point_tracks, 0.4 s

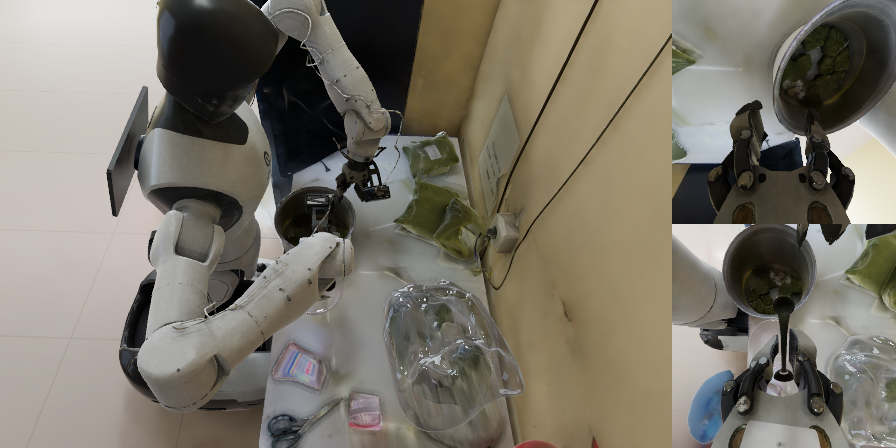R -20 47 1081, 0 -9 100, 100 -1 0, 14. L 39 -79 1271, -16 71 68, -89 18 -41, 53. Camera 1147, 1 -59 -81
0: (326.8, 250.2, 0.961)
1: (320.9, 243.2, 1.081)
2: (334.5, 243.1, 1.081)
10: (357.5, 163.4, 1.189)
11: (338.1, 198.8, 1.256)
12: (360.3, 194.8, 1.286)

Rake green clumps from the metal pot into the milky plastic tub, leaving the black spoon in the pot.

0: (326.9, 250.2, 0.961)
1: (323.7, 243.2, 1.081)
2: (331.8, 243.1, 1.081)
10: (357.1, 164.7, 1.191)
11: (336.9, 200.0, 1.256)
12: (359.0, 196.2, 1.288)
